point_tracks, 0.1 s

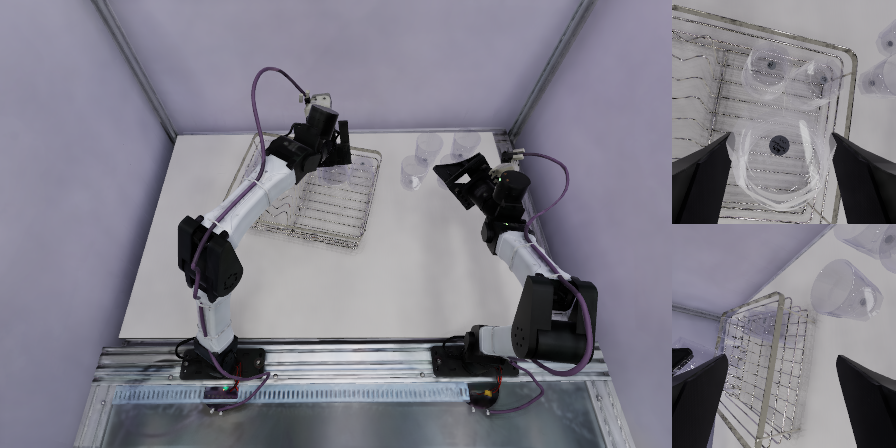R 279 -120 929, -33 -68 66, 59 40 71, 89. L -16 -177 929, 18 -37 91, 98 -3 -20, 74. Camera 948, -2 -51 -86
0: (473.7, 207.4, 0.850)
1: (438.0, 165.6, 0.890)
2: (454.2, 186.7, 0.967)
10: (319.3, 164.6, 0.820)
11: (348.0, 152.5, 0.920)
12: (311.6, 155.2, 0.939)

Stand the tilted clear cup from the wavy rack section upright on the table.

0: (472.2, 214.2, 0.822)
1: (440.5, 165.2, 0.843)
2: (441.8, 191.9, 0.934)
10: (333.8, 166.0, 0.811)
11: (360.5, 140.5, 0.889)
12: (336.3, 152.6, 0.925)
